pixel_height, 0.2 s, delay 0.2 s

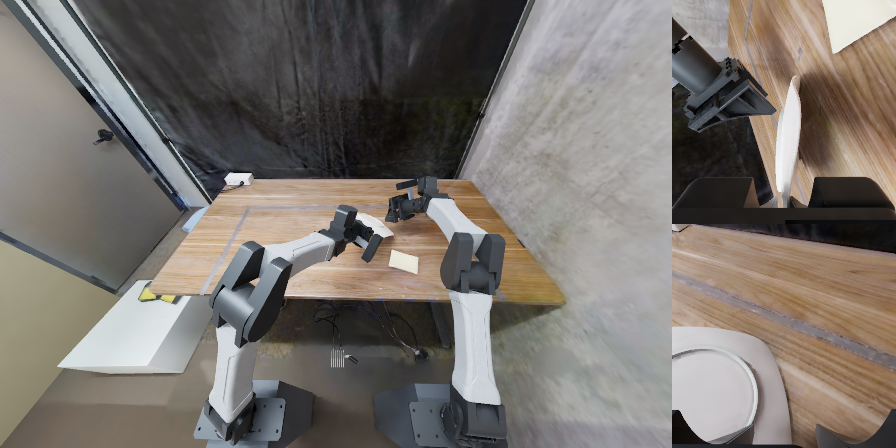R 233 580 582, -50 62 61, 84 17 51, 59. L 77 523 503, 61 49 62, -36 87 -34, 11. Camera 650, -1 72 69, 100 2 0

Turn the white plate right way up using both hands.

R388216035525487487499 L358223128
